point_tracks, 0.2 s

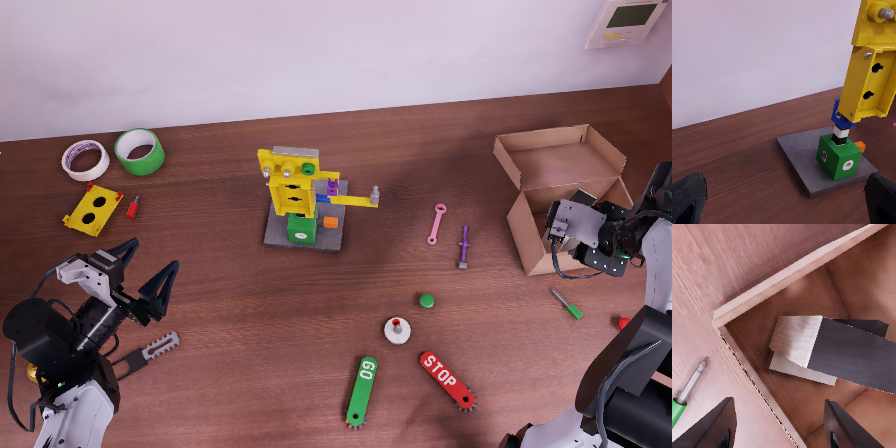R 407 29 861, -10 8 99, 36 -93 11, 44. L -276 49 776, 50 -73 46, 87 39 -30, 76. Camera 919, -2 -47 -88
0: (627.7, 237.2, 0.742)
1: (574.3, 259.2, 0.858)
2: (585.7, 223.7, 0.865)
10: (95.4, 322.6, 0.720)
11: (176.8, 270.3, 0.761)
12: (128.4, 244.0, 0.790)

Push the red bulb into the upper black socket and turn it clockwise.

0: (668.1, 257.8, 0.737)
1: (617.0, 290.1, 0.844)
2: (630.6, 256.8, 0.859)
10: (95.5, 322.6, 0.720)
11: (177.1, 270.5, 0.761)
12: (128.3, 244.0, 0.791)
